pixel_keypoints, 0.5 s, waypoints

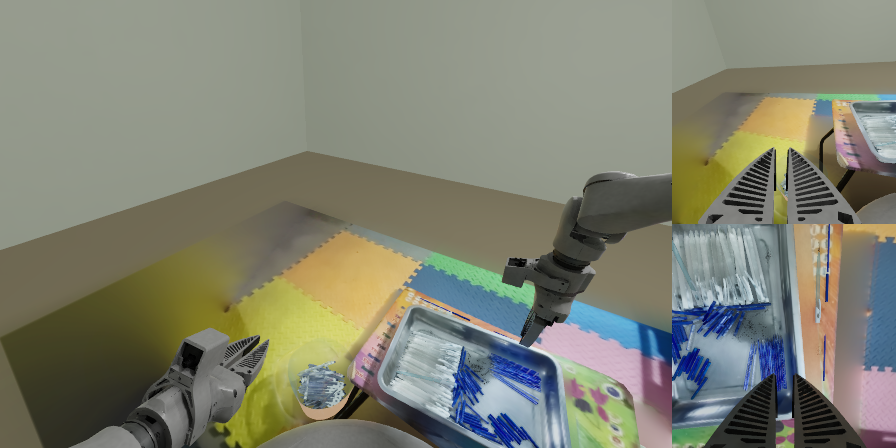R 463 276 660, 2 85 52, 58 -44 69, 21. L -152 238 537, 26 -1 96, 93 28 -25, 14. Base. Camera 677, 1 -87 -50

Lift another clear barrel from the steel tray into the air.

R711625461690687463691664472 L418702588463681551449664564 B500500500
